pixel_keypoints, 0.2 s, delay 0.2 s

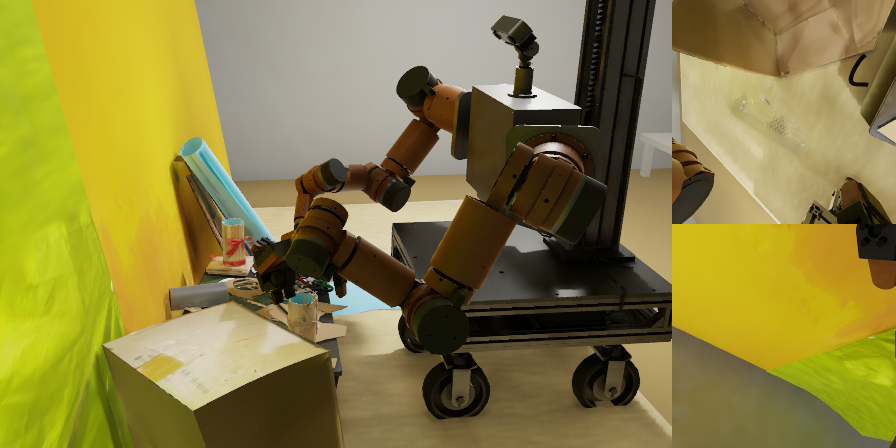R -216 79 1937, -80 -29 -53, -38 -45 81, 24, tips -94 -79 143, -85 -100 144, -62 -117 142, -37 -90 42, -19 -109 36. L -40 172 1651, 54 84 4, -79 48 38, 151, tips -95 46 167, -181 205 114, -158 229 110, -37 91 42, -19 109 34. Camera 911, 0 -94 -34

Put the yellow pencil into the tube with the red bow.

R457559498414562528414559528t500500500i500500500m500500500l500500500 L455546500455634499511587501t501500500i500500500m500500499r500500500l500500500
